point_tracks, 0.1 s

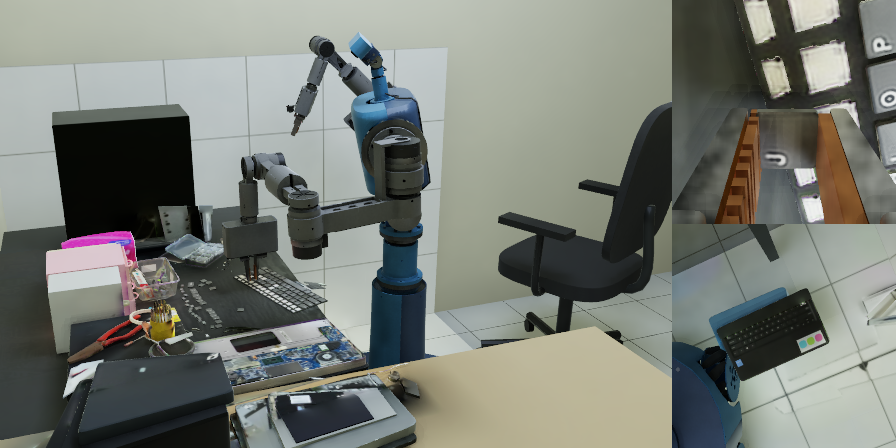R -139 -319 2507, -36 90 25, 5 -25 97, 68. L -219 134 1918, 0 94 35, 91 -15 39, 13. Base. Camera 819, 0 -94 -34
0: (307.7, 97.5, 2.477)
1: (293.9, 132.3, 2.464)
2: (296.5, 128.9, 2.549)
10: (250.3, 232.4, 1.876)
11: (258.3, 274.2, 1.924)
12: (246.1, 276.4, 1.911)
base: (0.000, 0.000, 0.000)

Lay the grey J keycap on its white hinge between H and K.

10: (262.9, 224.4, 1.874)
11: (269.4, 266.4, 1.922)
12: (259.6, 268.8, 1.908)
